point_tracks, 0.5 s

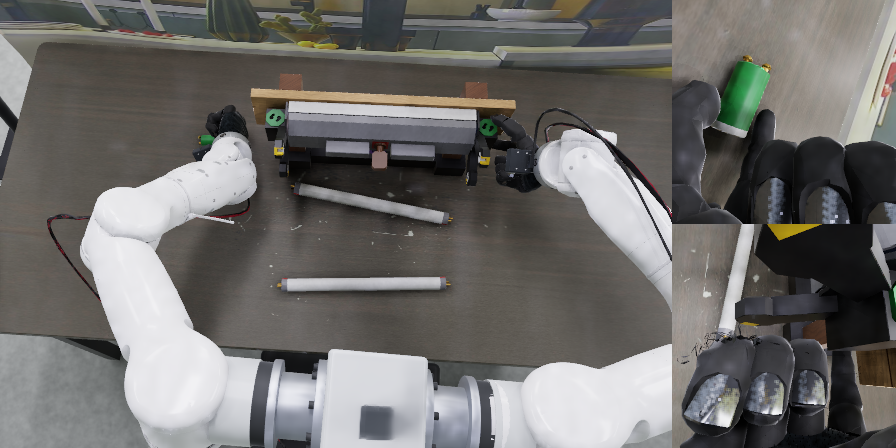R 279 -156 1143, -65 -66 37, -13 -39 -91, 61, tips -23 -116 208, -14 -192 202, 2 -128 109, 15 -127 98, 24 -125 89. L -275 -190 1379, -51 26 82, 5 -94 33, 32, tips -17 138 193, -9 175 188, -18 123 105, -6 123 92, 0 126 80. Camera 1253, 1 -34 -94
0: (535.9, 180.9, 1.099)
1: (484.0, 151.1, 1.180)
2: (487.9, 128.7, 1.106)
3: (-0.023, -0.116, 0.208)
4: (-0.014, -0.192, 0.202)
5: (0.002, -0.128, 0.109)
6: (0.015, -0.127, 0.098)
7: (0.024, -0.125, 0.089)
10: (233.7, 117.8, 1.281)
11: (214.9, 129.2, 1.387)
12: (212.3, 150.0, 1.370)
13: (-0.017, 0.138, 0.193)
14: (-0.009, 0.175, 0.188)
15: (-0.018, 0.123, 0.105)
16: (-0.006, 0.123, 0.092)
17: (0.000, 0.126, 0.080)

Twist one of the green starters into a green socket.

0: (535.9, 180.9, 1.099)
1: (483.9, 151.4, 1.182)
2: (488.0, 128.5, 1.106)
4: (-0.013, -0.192, 0.202)
10: (234.3, 118.9, 1.285)
11: (215.6, 130.4, 1.392)
12: (213.0, 150.5, 1.375)
16: (-0.006, 0.123, 0.093)
